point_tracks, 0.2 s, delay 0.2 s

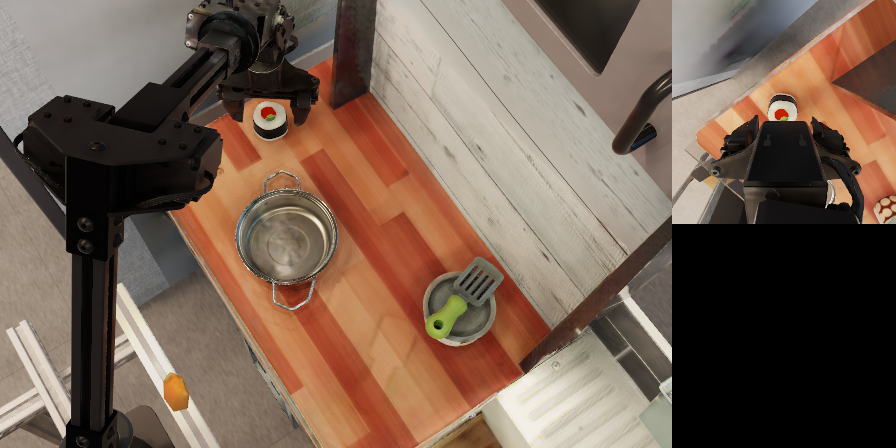R -66 -115 897, 0 37 93, 100 5 -2, 51. Camera 848, 0 -36 -93
0: (260.2, 39.5, 0.785)
1: (233.3, 105.5, 0.897)
2: (305.0, 109.0, 0.896)

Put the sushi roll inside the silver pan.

0: (263.9, 55.6, 0.808)
1: (238.1, 118.3, 0.920)
2: (308.3, 121.1, 0.919)
